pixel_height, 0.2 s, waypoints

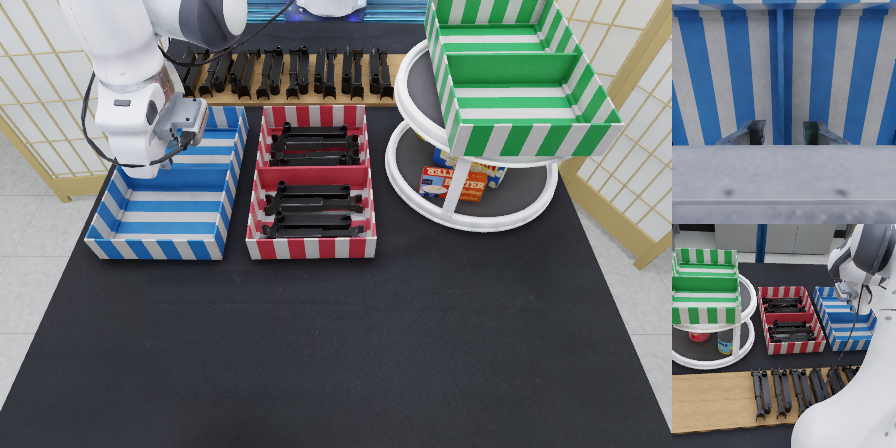R -278 476 497, 0 100 0, 2 0 100, 35. Camera 566, 0 81 59, 100 0 0

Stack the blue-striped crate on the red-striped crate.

R168151090500500500501
